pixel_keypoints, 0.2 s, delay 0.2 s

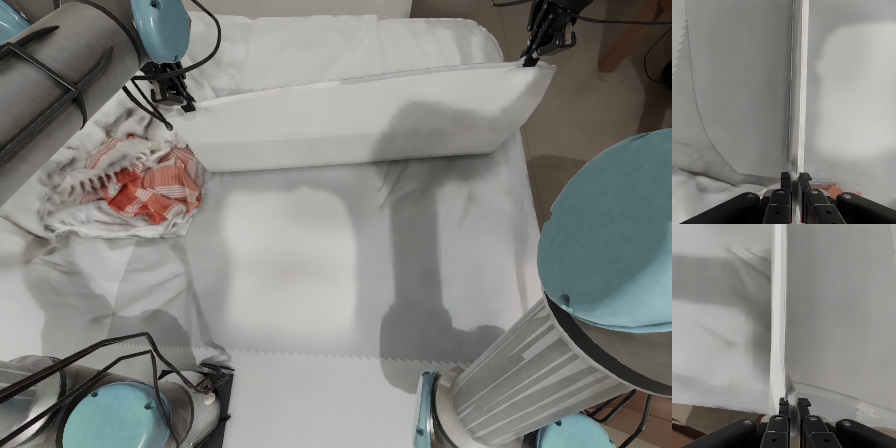R 359 -307 634, 1 40 92, -7 -91 40, 9. L -288 -234 667, 16 39 91, 10 91 -41, 9. Camera 757, -2 -41 -91

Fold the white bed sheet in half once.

R728137522690236523688225516 L317219522355305521356293516
